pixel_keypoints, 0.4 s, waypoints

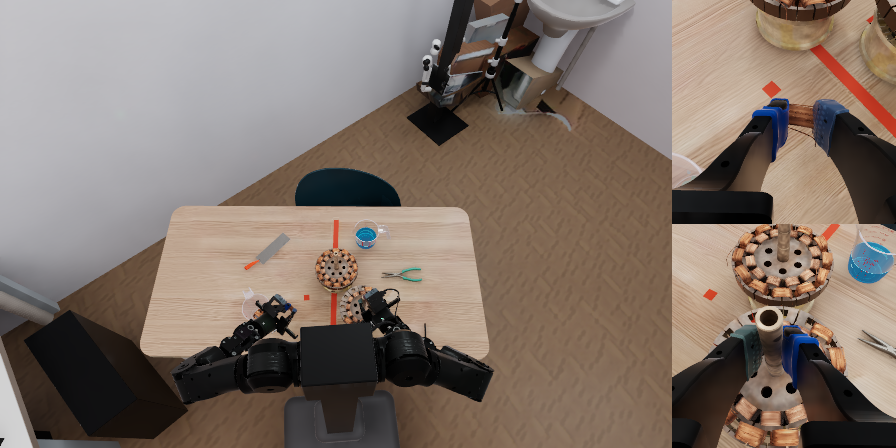R 85 232 1223, -42 -36 83, 85 -48 22, 14. L -142 267 1268, 55 -27 79, 76 55 -34, 18. Camera 1370, -2 -48 -88

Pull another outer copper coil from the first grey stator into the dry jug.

R537649487524605489531602484 L409650505437627511433621505
